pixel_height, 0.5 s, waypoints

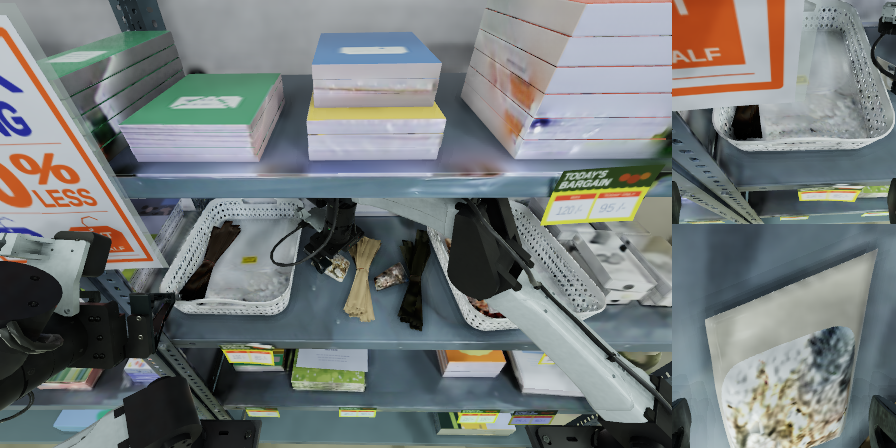R -17 522 466, -13 99 11, 65 0 76, 84. L -266 314 214, 4 55 83, 100 -1 -4, 97. Camera 550, -1 67 75, 100 2 0

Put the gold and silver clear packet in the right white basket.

R332264006499500498499 L127300236500500500501
